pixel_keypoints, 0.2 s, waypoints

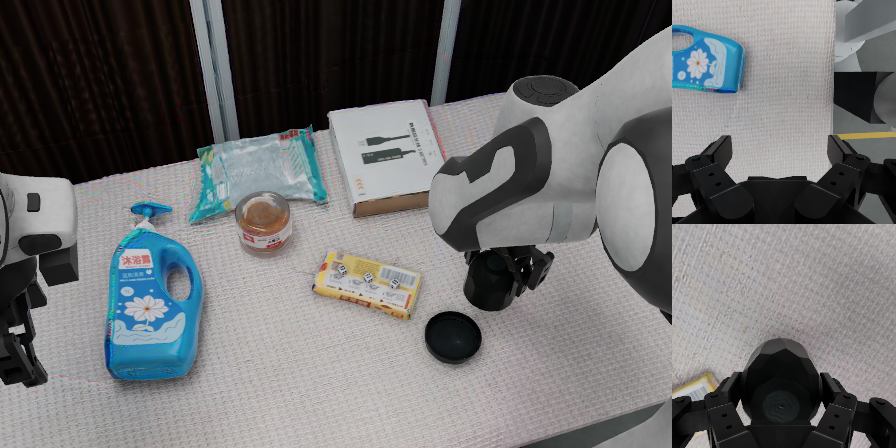R 221 67 1039, 0 64 77, 70 55 -45, 67. L -300 115 744, 2 65 76, 25 74 -63, 85. Camera 949, 0 -62 -78

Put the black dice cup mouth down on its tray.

R642535461615600458642632475
